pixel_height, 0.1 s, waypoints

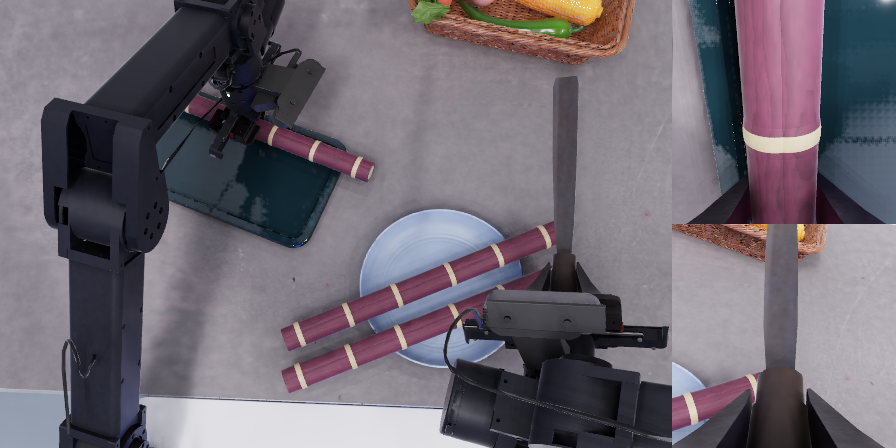R 173 669 201, 23 46 86, 96 -26 -12, 26. L -173 832 467, -6 100 1, -43 -1 -90, 28. Camera 852, -7 93 36, 100 7 0

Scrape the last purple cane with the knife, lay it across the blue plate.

R564275183500501499474 L269124061500500500472
